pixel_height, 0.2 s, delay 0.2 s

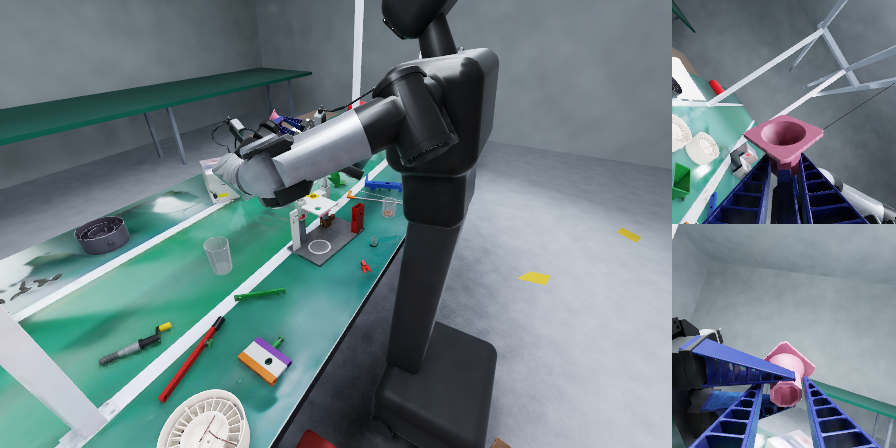R -182 268 988, -88 -46 11, 27 -30 92, 39. L -183 269 989, 26 -30 92, 40 -83 -38, 26. Camera 644, 0 56 83, 100 0 0

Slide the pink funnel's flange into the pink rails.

R283123372500500500502 L280121377500501500474
